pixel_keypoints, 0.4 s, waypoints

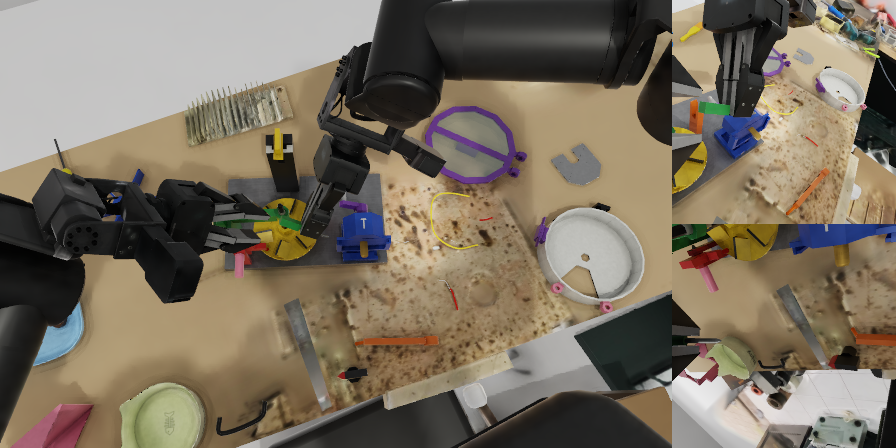R -34 1 640, -40 82 41, 14 50 -85, 8. L -110 1 595, 71 5 70, -37 87 32, 28. Camera 822, 0 -36 -93

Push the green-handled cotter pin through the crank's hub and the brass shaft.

R511388500475496495477506505 L332490494414517500427473493
